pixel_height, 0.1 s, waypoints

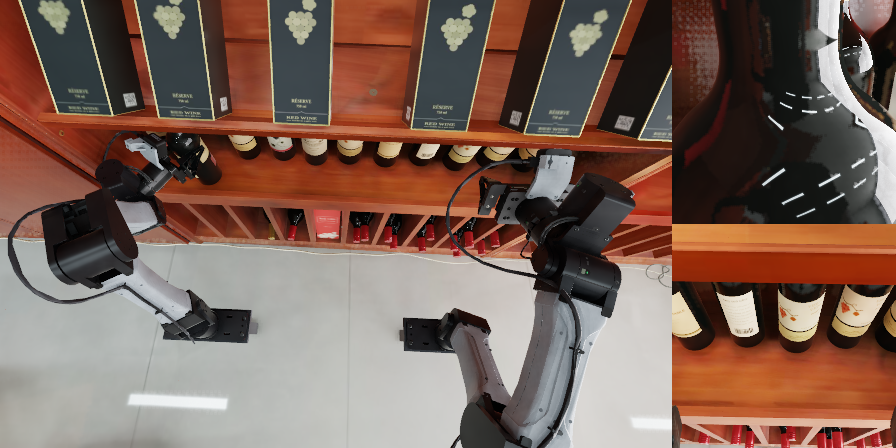R 337 533 272, 1 55 84, 100 1 -2, 98. L -363 678 454, 57 2 82, 82 0 -57, 70. Camera 837, 1 94 33, 100 -1 0

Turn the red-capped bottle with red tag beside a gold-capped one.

R510183305500500500500 L187146160501510499481
